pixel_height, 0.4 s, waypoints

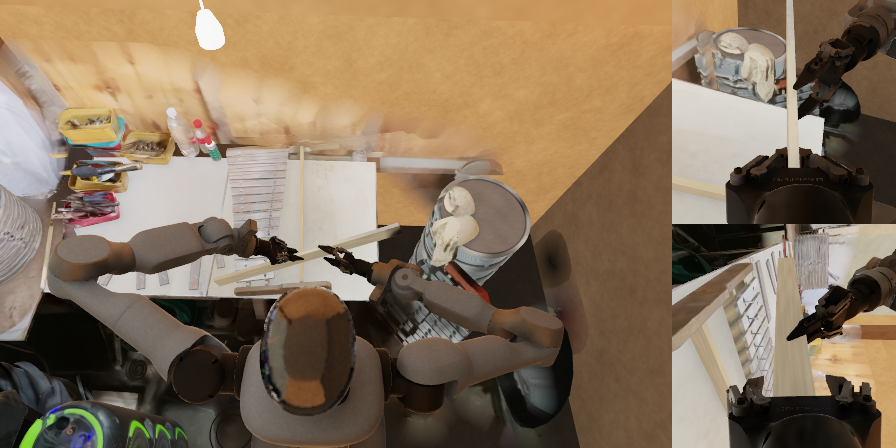R -19 1183 526, -86 24 45, -22 -97 10, 74. L -88 1197 519, 78 62 7, 20 -15 -97, 13. Camera 1385, 2 88 47, 100 -2 0

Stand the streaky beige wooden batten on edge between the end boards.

R333265208500500499501 L301257189500500500487
